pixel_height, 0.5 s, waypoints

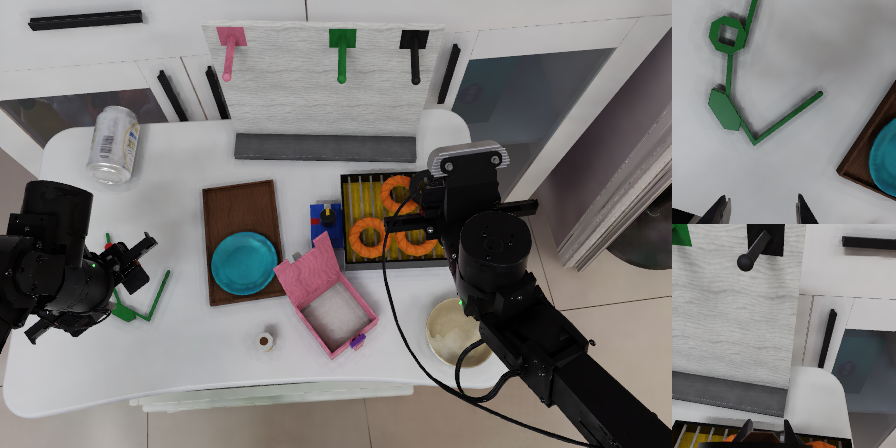R 131 557 299, -11 31 95, 99 -1 12, 15. L -276 648 167, -1 98 18, 77 -11 62, 35. Camera 761, 0 93 38, 100 0 0

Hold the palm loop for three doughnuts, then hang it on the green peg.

R449169197501508502485 L105298089486466497499
